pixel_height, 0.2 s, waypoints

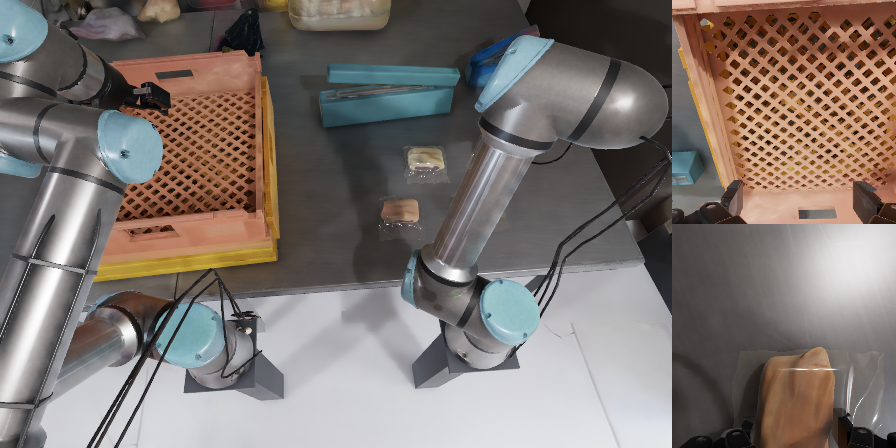R 463 926 755, -7 98 -16, -38 -17 -91, 63. L -378 525 535, -2 88 47, -100 1 -5, 88. Camera 942, -2 88 48, 100 2 0

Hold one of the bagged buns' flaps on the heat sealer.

R497150023500500500499
